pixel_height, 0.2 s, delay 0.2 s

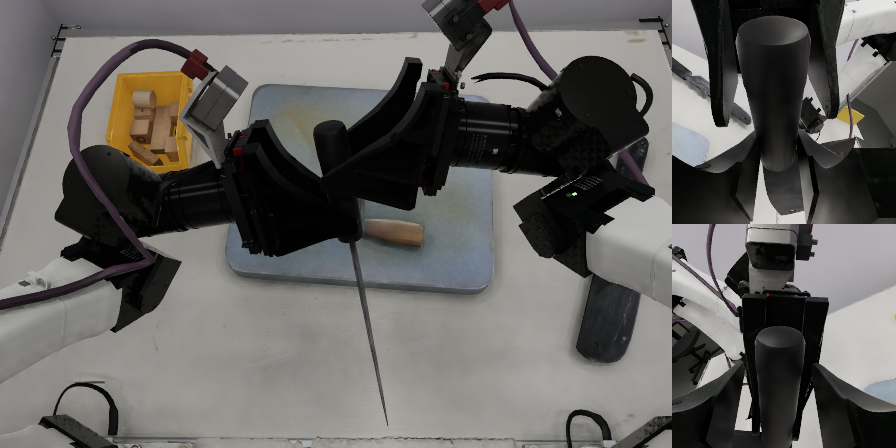R -9 399 249, -99 -13 3, -4 54 84, 56. L -6 439 226, 98 -17 7, -4 -54 -84, 31. Camera 736, -2 90 43, 100 3 0

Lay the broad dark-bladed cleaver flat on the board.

R337166337500500500444 L341210298500500500469
